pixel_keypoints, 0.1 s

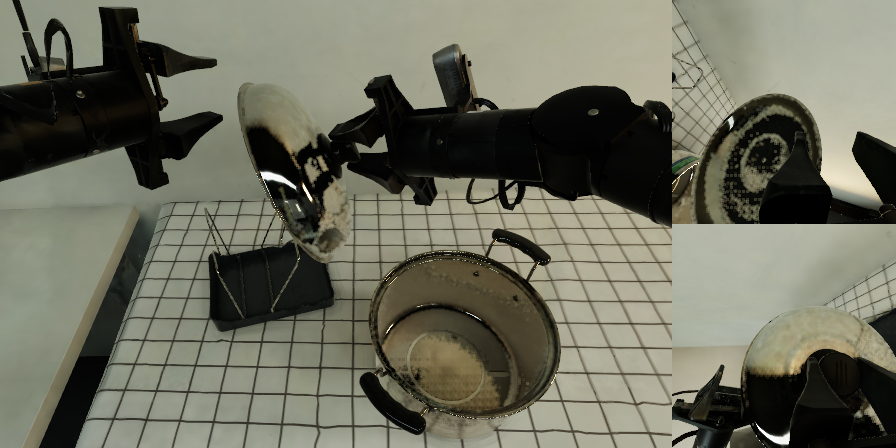R 17 -84 441, -73 -12 67, 43 67 60, 36. L -128 -128 388, 54 -41 74, 4 -86 -51, 46. Camera 579, -5 -68 -73

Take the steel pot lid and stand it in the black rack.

R616384500511374525519396476 L266338527380251526386347518
